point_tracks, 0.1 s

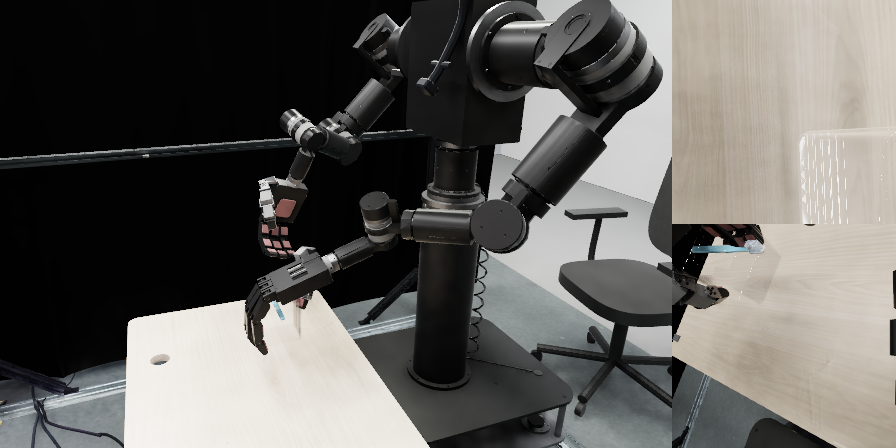R -182 35 1536, -72 56 -41, 38 81 45, 74, tips -29 90 161, -11 167 191, -15 191 167, -13 210 139. L -113 230 1301, -56 27 78, 37 -76 53, 96, tips -36 -92 161, 22 -200 200, 14 -222 174, 5 -238 143. Camera 804, 0 -94 -34
0: (305.0, 213.5, 1.584)
1: (268.2, 222.9, 1.514)
2: (281.7, 248.1, 1.557)
3: (-0.029, 0.090, 0.161)
4: (-0.011, 0.167, 0.191)
5: (-0.015, 0.191, 0.167)
6: (-0.013, 0.210, 0.139)
10: (316.6, 308.2, 1.207)
11: (300.7, 295.7, 1.331)
12: (281.5, 335.1, 1.270)
13: (-0.036, -0.092, 0.161)
14: (0.022, -0.200, 0.200)
15: (0.014, -0.222, 0.174)
16: (0.005, -0.238, 0.143)

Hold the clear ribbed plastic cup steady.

0: (305.5, 211.1, 1.594)
1: (268.9, 220.4, 1.524)
2: (282.3, 245.4, 1.567)
4: (-0.010, 0.167, 0.191)
5: (-0.015, 0.191, 0.168)
6: (-0.012, 0.211, 0.140)
10: (315.4, 312.8, 1.202)
11: (299.6, 300.0, 1.327)
12: (280.4, 339.5, 1.265)
14: (0.022, -0.199, 0.200)
15: (0.015, -0.222, 0.173)
16: (0.006, -0.239, 0.143)
